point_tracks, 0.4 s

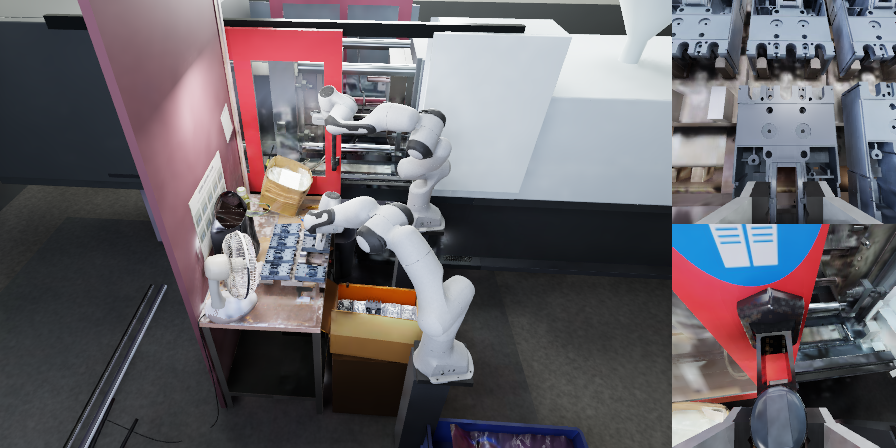R -10 -483 2119, 11 34 93, 98 13 -16, 29. L -80 79 1995, -23 72 66, 7 -66 75, 20. Camera 1460, 0 -77 -64
0: (331.1, 113.2, 2.007)
1: (329.2, 126.9, 2.123)
2: (338.8, 127.7, 2.115)
10: (324.4, 222.5, 1.916)
11: (319.4, 237.9, 2.010)
12: (318.5, 243.7, 1.980)

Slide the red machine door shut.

0: (331.5, 113.2, 2.011)
1: (330.5, 126.9, 2.126)
2: (337.9, 127.7, 2.120)
10: (324.1, 222.3, 1.920)
11: (318.9, 238.0, 2.012)
12: (318.2, 242.9, 1.987)
